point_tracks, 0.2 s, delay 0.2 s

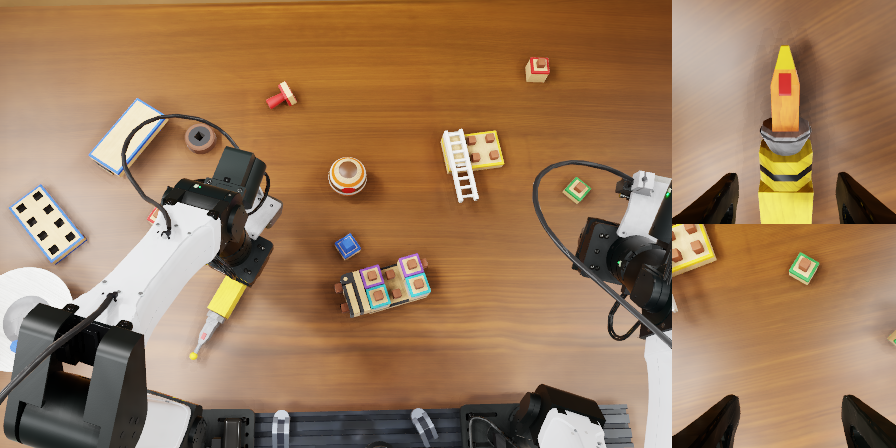R 349 22 739, 12 -20 97, 97 23 -7, 52. L -146 60 872, 0 30 95, 88 45 -14, 48. Camera 903, 0 -31 -95
0: (642.2, 266.2, 0.622)
1: (577.0, 234.9, 0.741)
2: (632.8, 247.7, 0.736)
10: (226.1, 241.6, 0.758)
11: (259.7, 273.3, 0.867)
12: (221.4, 253.0, 0.877)

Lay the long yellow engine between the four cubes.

0: (642.2, 266.2, 0.622)
1: (576.7, 234.9, 0.741)
2: (633.1, 247.8, 0.736)
10: (229.5, 245.2, 0.777)
11: (263.2, 276.0, 0.886)
12: (224.4, 257.4, 0.896)
